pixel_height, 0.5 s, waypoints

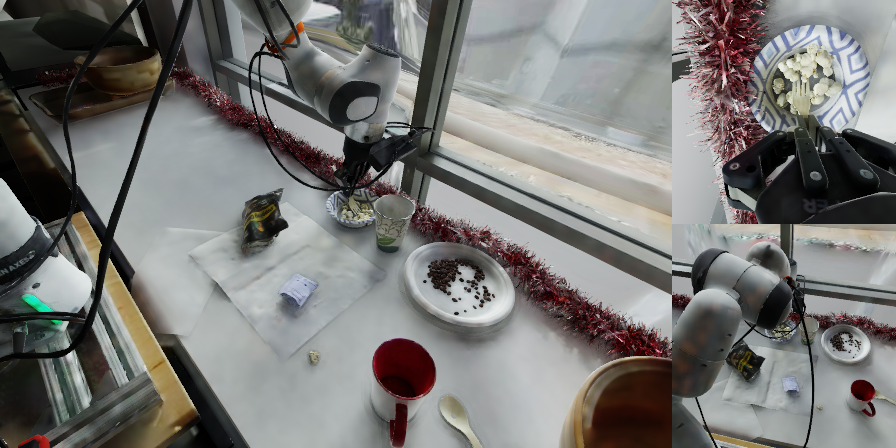R 41 509 711, -14 99 8, -66 -3 -75, 11. Camera 571, 1 66 75, 100 -1 0

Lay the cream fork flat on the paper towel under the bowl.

R348194054492504491489
